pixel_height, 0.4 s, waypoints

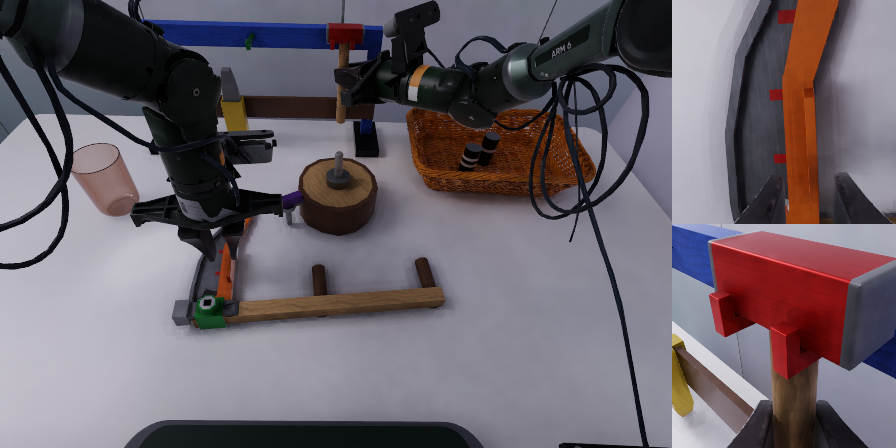R 26 287 572, -73 22 65, 67 2 74, 16. L -133 379 284, 0 100 -3, 99 0 12, 21. Camera 439, 2 76 65, 100 -3 0

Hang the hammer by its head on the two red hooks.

R345074152502497500484 L223248060500500500501
